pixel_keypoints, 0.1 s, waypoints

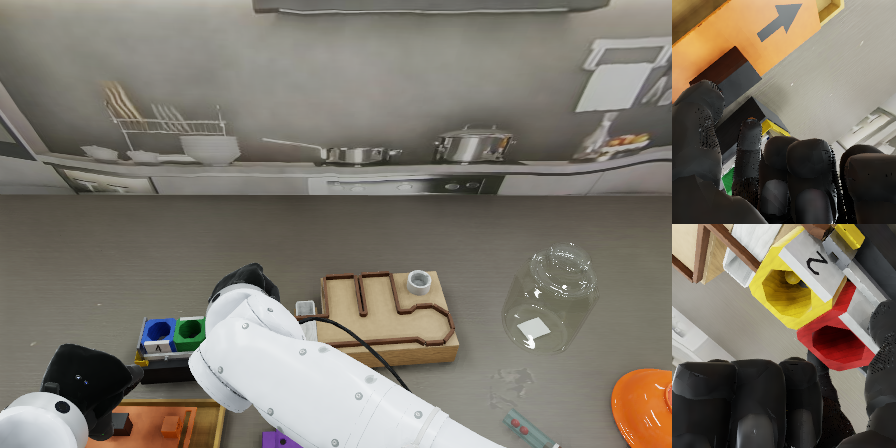R -129 149 721, -2 73 68, 13 68 -72, 40, tips -26 -124 179, -27 -183 179, -13 -137 112, 2 -131 102, 13 -132 90. L -281 233 617, -1 69 72, -5 -72 69, 31, tips -1 131 183, -3 176 182, 2 139 117, 13 138 107, 27 128 86. Camera 682, 1 -73 -68

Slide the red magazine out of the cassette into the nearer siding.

R433570508439642486439659526t500500500 L242707502282748503271812497t501501500i501499500
